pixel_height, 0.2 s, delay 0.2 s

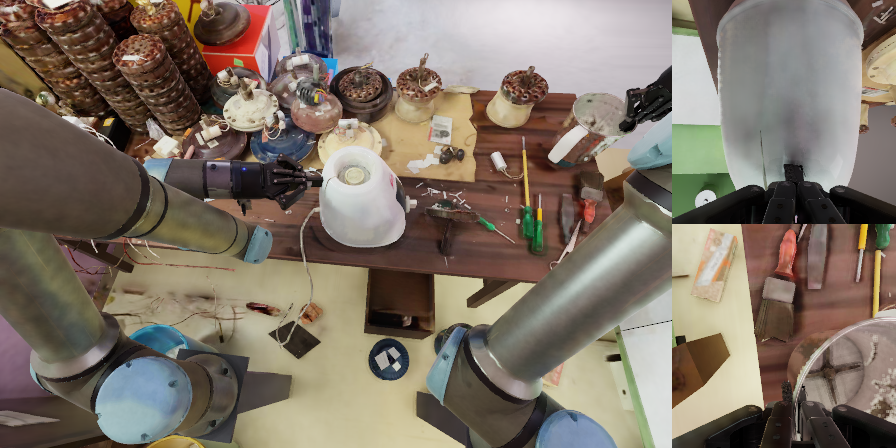R 650 609 535, -12 99 1, -97 -13 21, 4. L -69 559 371, 96 26 13, -13 0 99, 0. Camera 756, -5 90 43, 100 6 0

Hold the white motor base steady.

R629123153500500500496 L318181196500500500499
